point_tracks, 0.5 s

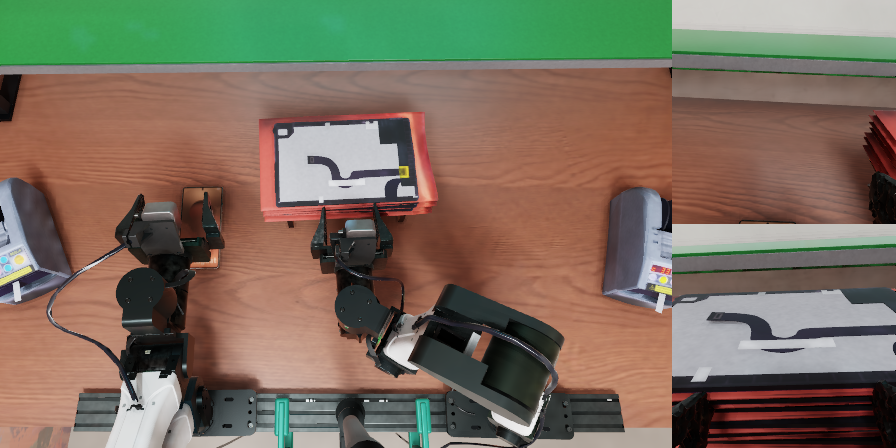R 21 -16 808, -7 -93 36, 100 -7 1, 79. L -245 -34 758, -5 -91 42, 100 -5 1, 94. Camera 910, 0 -33 -94
0: (355.4, 286.8, 0.765)
1: (318.5, 216.4, 0.808)
2: (379.7, 211.9, 0.809)
10: (166.4, 277.2, 0.708)
11: (211.6, 199.9, 0.759)
12: (136.1, 203.3, 0.757)

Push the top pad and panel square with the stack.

0: (358.2, 295.5, 0.749)
1: (319.6, 223.1, 0.791)
2: (383.2, 218.4, 0.792)
10: (166.4, 277.2, 0.708)
11: (211.7, 199.9, 0.759)
12: (136.0, 203.3, 0.757)
